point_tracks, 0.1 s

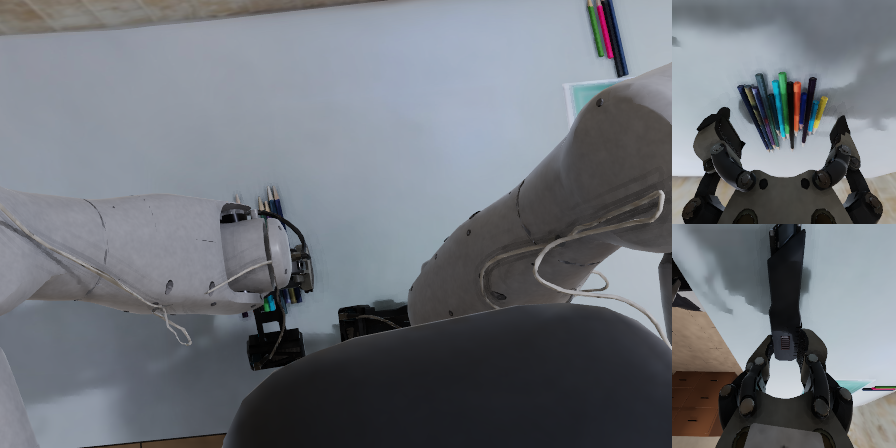R 124 117 953, 0 15 99, -12 -98 15, 33. L -102 71 997, 0 15 99, -99 16 -2, 120. Camera 1008, 0 -15 -99
0: (446.2, 311.9, 0.834)
1: (435.6, 335.5, 0.949)
2: (429.7, 294.4, 0.957)
10: (249.5, 269.1, 0.879)
11: (208.5, 285.5, 0.996)
12: (311.5, 268.3, 0.999)

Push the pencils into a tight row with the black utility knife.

0: (446.2, 311.8, 0.834)
1: (434.8, 330.4, 0.950)
2: (430.3, 299.4, 0.956)
10: (249.2, 269.6, 0.882)
11: (213.2, 285.1, 0.999)
12: (306.0, 269.5, 1.002)
